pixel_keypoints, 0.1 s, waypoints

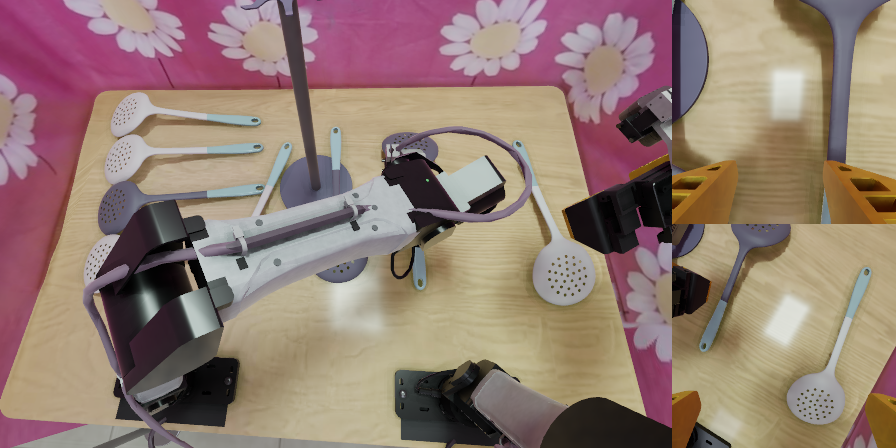R 309 -33 383, -20 -7 98, 89 -43 15, 94. L 102 -19 574, 2 -10 99, 100 -1 -2, 48. Camera 614, -3 -34 -94

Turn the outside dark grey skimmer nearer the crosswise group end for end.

R890454498731489500809426498 L540490478551470480514470479
